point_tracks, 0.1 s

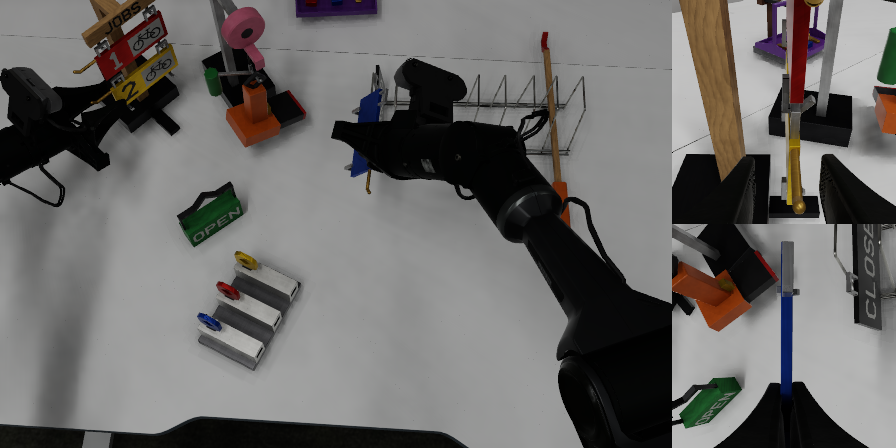R 42 -92 879, -42 -13 90, 87 23 44, 5. L -304 -166 981, 67 -53 52, 72 63 -28, 32. Camera 954, 0 -40 -92
0: (424.6, 150.9, 0.771)
1: (362.6, 144.1, 0.873)
2: (380.2, 149.9, 0.884)
10: (29.1, 142.5, 0.918)
11: (121.1, 111.7, 0.973)
12: (96.3, 88.9, 0.988)

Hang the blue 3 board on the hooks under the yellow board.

0: (404.3, 148.2, 0.759)
1: (338.2, 128.6, 0.853)
2: (351.2, 135.2, 0.864)
10: (2.4, 165.1, 0.906)
11: (99.4, 135.5, 0.961)
12: (70.7, 107.7, 0.978)
